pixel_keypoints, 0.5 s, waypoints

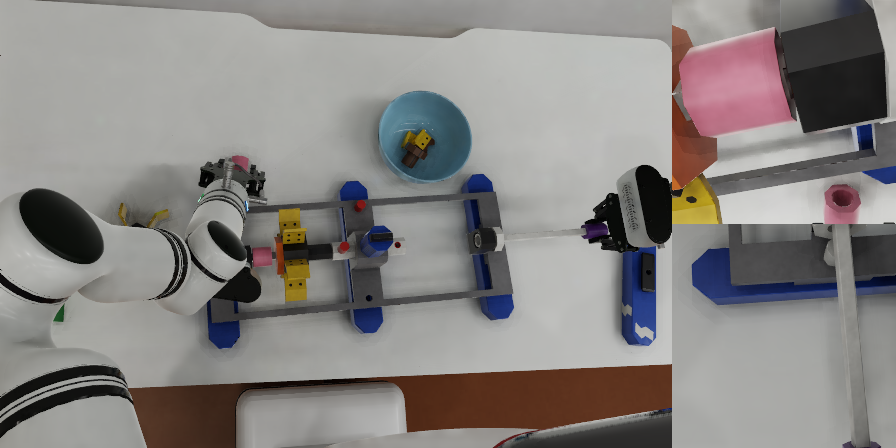R 407 10 917, -25 24 94, -11 -97 22, 22. L -146 -78 865, -6 -36 93, -98 -17 -13, 40. Camera 892, 17 -23 -96

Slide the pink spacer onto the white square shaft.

R818480500761519502759500497 L397457551383415544424424545
